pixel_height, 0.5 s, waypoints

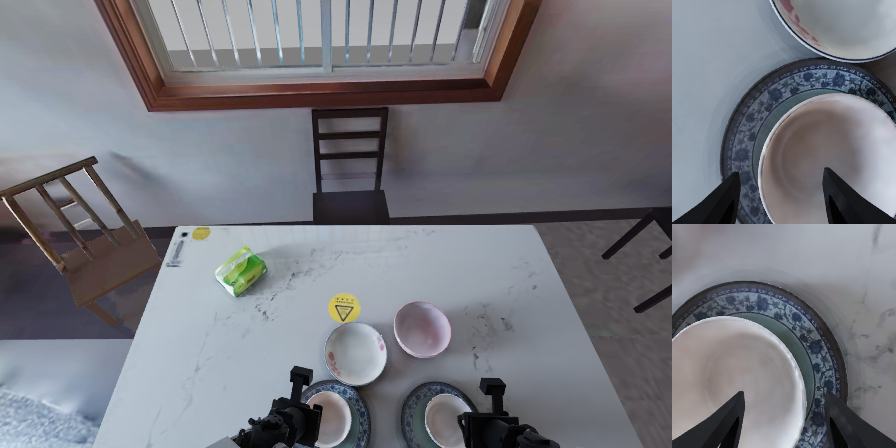R 304 860 127, -15 89 42, 99 16 1, 51. L -68 849 143, 23 89 38, 96 -15 -25, 51. Base. Camera 941, 0 78 63, 100 0 0

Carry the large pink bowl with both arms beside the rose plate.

R481406126501502500501 L324386133501498499501 B500500500
